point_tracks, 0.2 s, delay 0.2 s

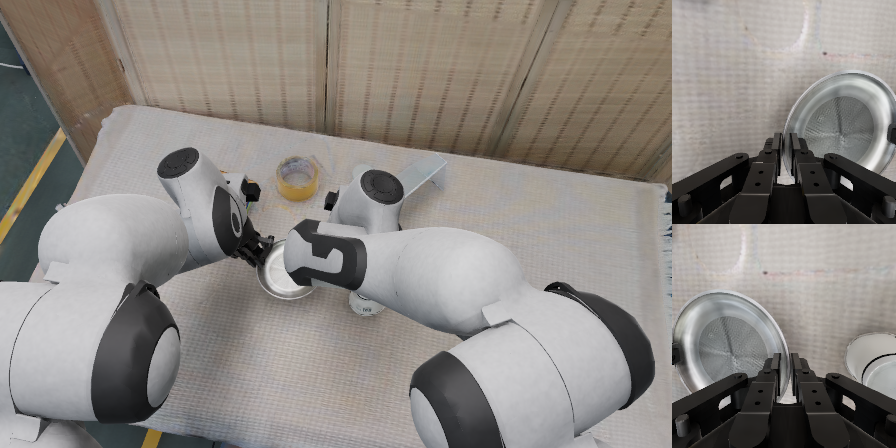R -23 87 1120, -28 44 85, 95 25 19, 9. L -160 70 1126, 24 50 83, 96 -1 -27, 8. Camera 1116, 2 -49 -87
0: (341.9, 243.0, 1.018)
1: (317.3, 266.1, 1.117)
2: (331.2, 269.5, 1.123)
10: (232.0, 229.6, 1.026)
11: (262.2, 259.3, 1.122)
12: (249.4, 259.2, 1.130)

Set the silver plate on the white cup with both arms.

0: (373.6, 244.1, 0.995)
1: (347.5, 268.2, 1.096)
2: (357.2, 270.5, 1.099)
10: (261.3, 230.7, 1.006)
11: (287.7, 260.9, 1.103)
12: (278.1, 260.8, 1.108)
